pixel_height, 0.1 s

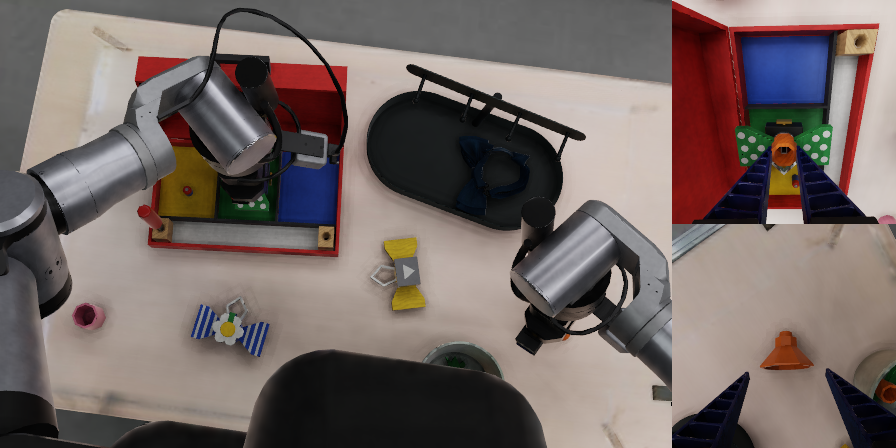R 301 1147 85, 24 95 -18, -61 0 -79, 81. L -114 1141 286, 10 100 1, -5 1 -100, 27. Camera 1222, 0 98 18, 100 0 0

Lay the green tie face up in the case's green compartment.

R556316076500500500501 L256175075499500500473
